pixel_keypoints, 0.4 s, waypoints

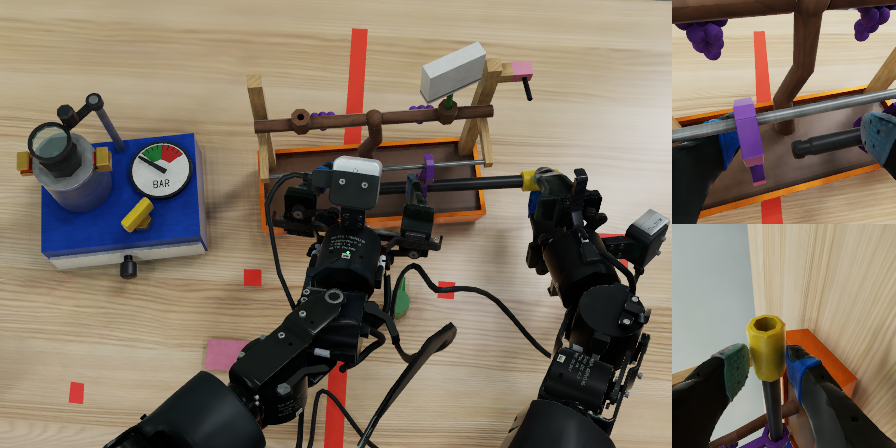R 218 -43 891, -13 -69 71, 3 71 70, 22. L 35 -51 870, 19 -71 68, 98 14 -12, 77. Camera 910, 0 -33 -94

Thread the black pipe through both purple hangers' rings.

R728561499692430509690451491 L513554500582438500487418500
